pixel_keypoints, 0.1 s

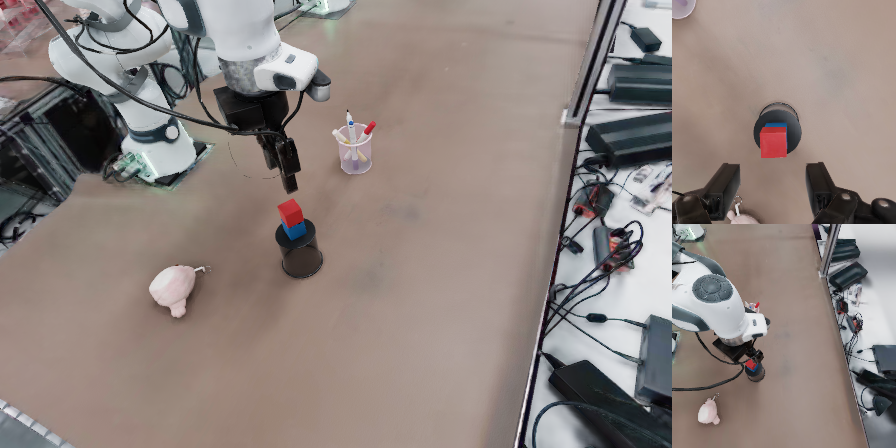R -95 -84 769, 10 67 74, 49 61 -62, 55. Camera 751, -11 -66 -74

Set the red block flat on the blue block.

R428338498435409497452441501
